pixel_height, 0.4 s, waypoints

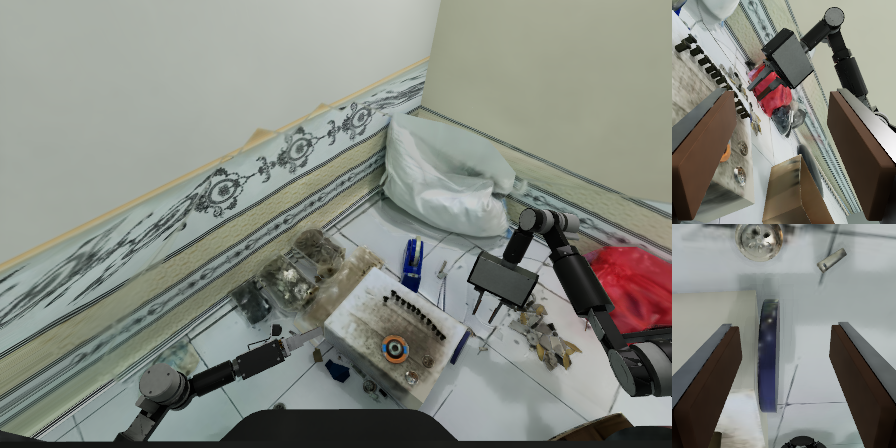R 398 823 400, -19 91 -37, 79 -9 -61, 37. L -52 693 294, 90 1 43, 19 -90 -38, 38. Base. Camera 941, -1 75 67, 100 1 0

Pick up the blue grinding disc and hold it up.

R476318096500500500499 L315333248500500500501
